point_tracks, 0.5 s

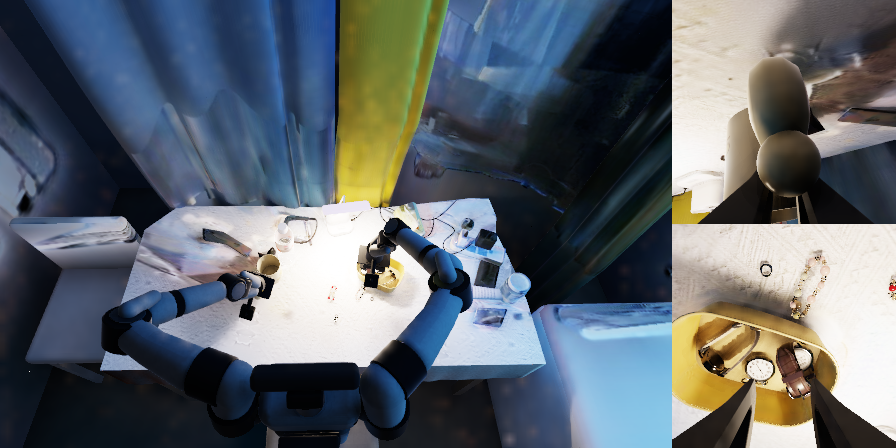R 120 151 1278, -1 56 83, -99 -14 8, 34. L -247 189 1256, -3 4 100, -95 -30 -2, 13. Camera 1267, 1 -55 -83
0: (375.3, 251.0, 1.179)
1: (379.9, 270.3, 1.276)
2: (363.8, 267.8, 1.280)
10: (254.3, 286.0, 1.136)
11: (256.0, 280.0, 1.255)
12: (265.7, 282.9, 1.256)

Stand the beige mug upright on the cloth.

0: (375.3, 251.0, 1.179)
1: (379.9, 270.2, 1.276)
2: (363.7, 267.8, 1.280)
10: (266.7, 289.0, 1.135)
11: (268.6, 283.4, 1.255)
12: (274.4, 285.1, 1.256)
